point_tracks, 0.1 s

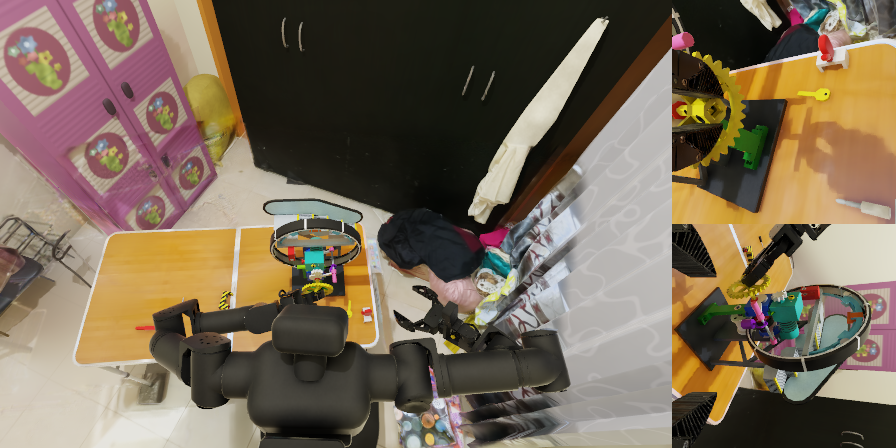R 219 251 1251, -74 -41 54, 65 -64 41, 105. L -71 261 1374, 31 -2 95, -92 23 30, 24. Camera 1521, 2 -52 -85
0: (431.8, 317.2, 1.186)
1: (389.8, 311.6, 1.225)
2: (411.1, 284.9, 1.276)
10: (304.5, 301.0, 1.260)
11: (311.6, 295.0, 1.381)
12: (322.3, 292.9, 1.367)

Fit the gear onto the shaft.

0: (431.8, 317.2, 1.186)
1: (389.9, 311.6, 1.225)
2: (411.1, 284.9, 1.276)
10: (304.4, 299.4, 1.263)
11: (314.4, 293.0, 1.380)
12: (319.3, 292.0, 1.374)
